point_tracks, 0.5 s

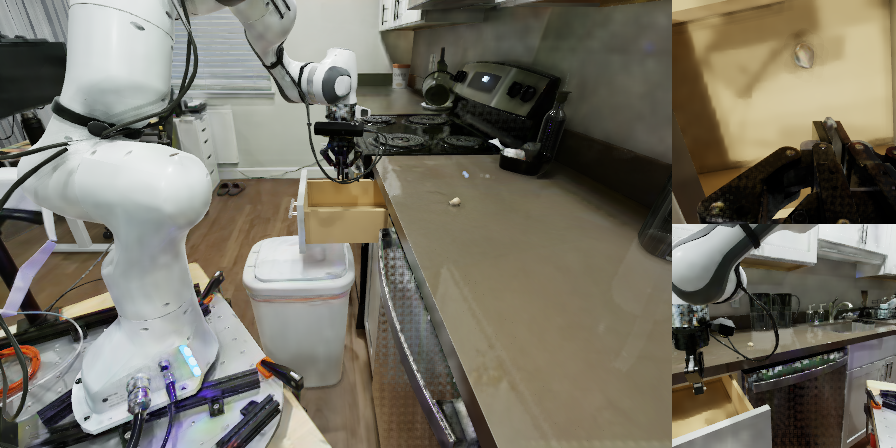R 17 -151 1014, 1 88 48, -99 -6 14, 8. Camera 350, 0 -87 -49
0: (341.3, 136.8, 0.957)
1: (345.8, 175.8, 1.012)
2: (336.9, 175.4, 1.016)

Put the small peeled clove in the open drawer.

0: (341.4, 156.0, 0.993)
1: (344.4, 192.4, 1.050)
2: (338.3, 192.0, 1.053)
